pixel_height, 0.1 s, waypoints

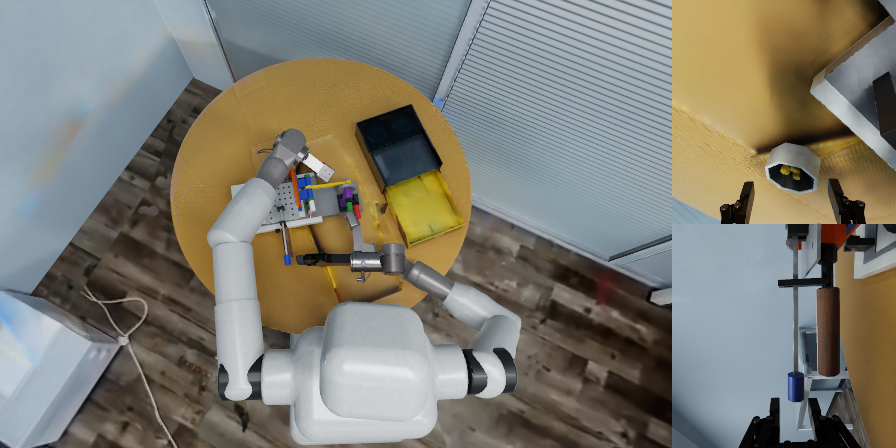R -97 1083 249, -100 0 -1, 0 100 -1, 26. L -144 1180 642, -11 90 41, -58 28 -76, 69. Camera 1227, 0 95 31, 100 0 0

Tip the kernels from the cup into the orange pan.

R301260143500500500499 L293152033501501501501
